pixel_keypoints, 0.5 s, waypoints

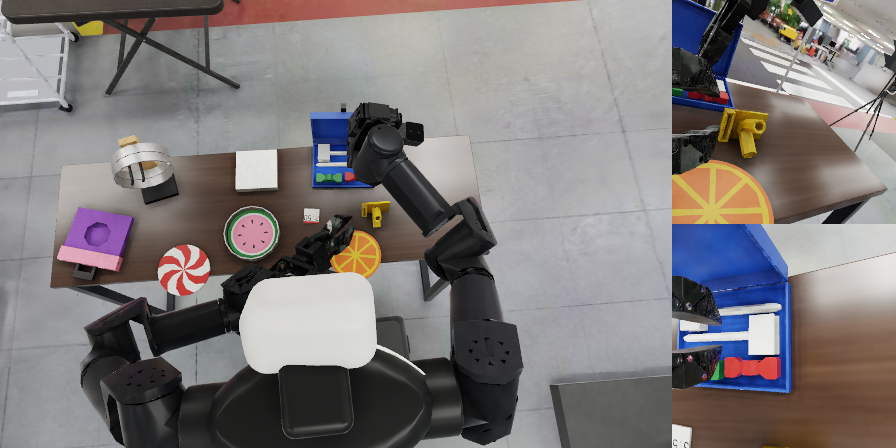R 35 -172 1306, -21 21 95, -1 98 -22, 22. L 35 -2 1229, 62 -56 55, 18 78 60, 30. Camera 1269, -1 -30 -95

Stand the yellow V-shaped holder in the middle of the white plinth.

R525376500513389501513415499 L498537502530516507529487505
